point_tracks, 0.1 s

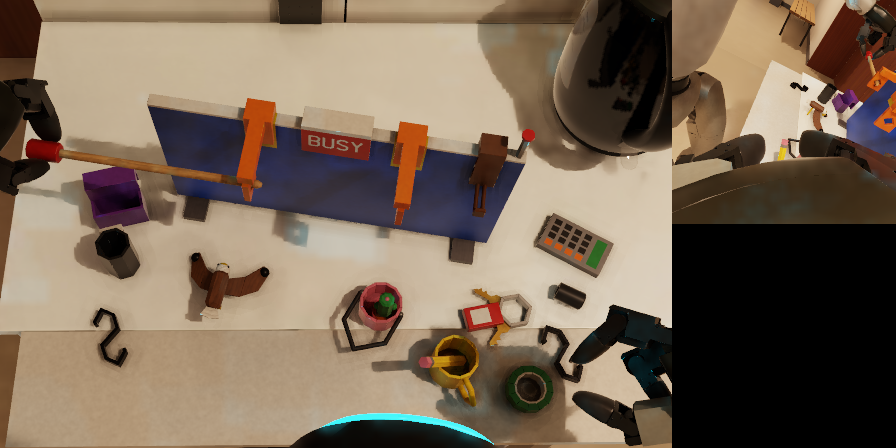R 200 125 697, -95 10 28, -12 -99 -5, 24, tips -30 68 126, -26 99 122, -56 44 54. L -270 -68 782, 26 20 94, 15 -97 17, 17, tips 6 74 129, 2 96 132, 43 41 59. Camera 871, 2 -40 -92
0: (738.4, 368.5, 0.663)
1: (582.4, 402.3, 0.698)
2: (576.9, 349.8, 0.696)
3: (-0.030, 0.068, 0.126)
4: (-0.026, 0.099, 0.122)
5: (-0.056, 0.044, 0.054)
10: (-46.6, 106.6, 0.668)
11: (47.2, 131.0, 0.785)
12: (38.7, 169.3, 0.778)
13: (0.006, 0.074, 0.129)
14: (0.002, 0.096, 0.132)
15: (0.043, 0.041, 0.059)

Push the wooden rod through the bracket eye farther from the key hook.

0: (740.2, 371.8, 0.666)
1: (583.7, 410.4, 0.699)
2: (579.2, 336.5, 0.699)
3: (-0.030, 0.066, 0.126)
4: (-0.027, 0.100, 0.122)
10: (-48.5, 105.9, 0.668)
11: (43.9, 139.2, 0.783)
12: (39.2, 160.0, 0.779)
14: (0.002, 0.097, 0.132)
